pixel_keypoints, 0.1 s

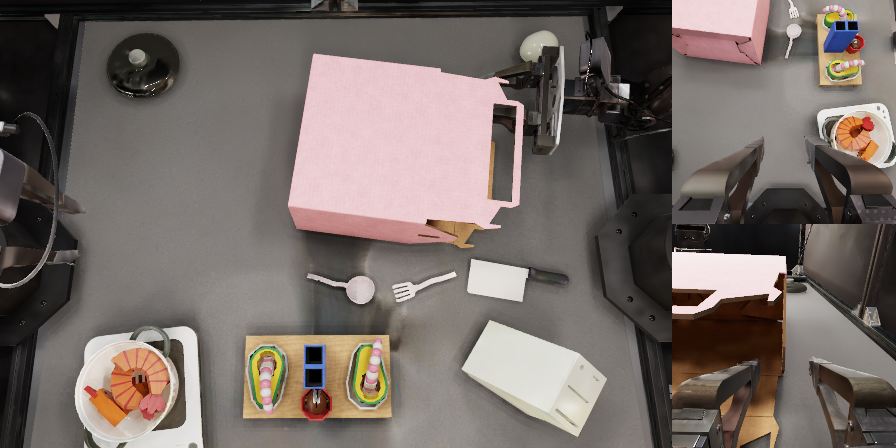R 204 -181 699, -98 -10 15, 13 -97 21, 38. L -253 6 461, 48 22 85, -1 97 -24, 35. Camera 698, -1 -24 -97

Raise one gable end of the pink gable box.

R730319500640341499643282501 L112461500233557501242465503
